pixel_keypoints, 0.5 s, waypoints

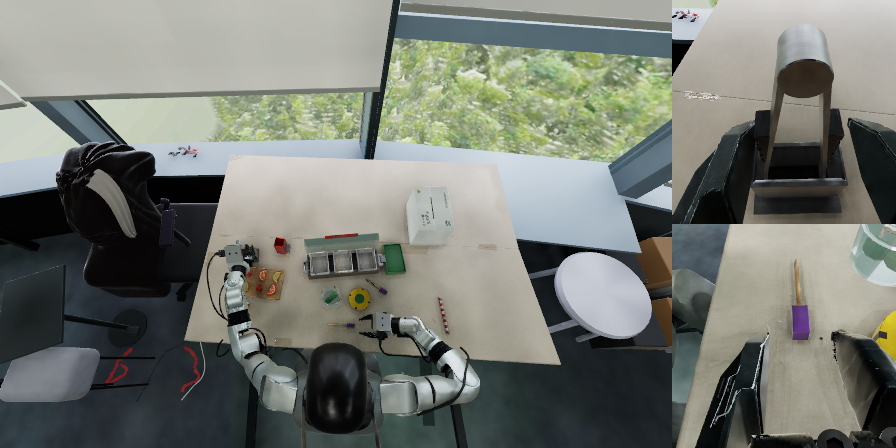R 87 333 960, -88 18 44, 4 -90 44, 37. L -322 83 1034, -8 -63 77, 99 -10 2, 51. Camera 1050, -1 -43 -90

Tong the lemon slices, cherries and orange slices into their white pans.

R562651500526664502526641498 L403573503421533503398537503
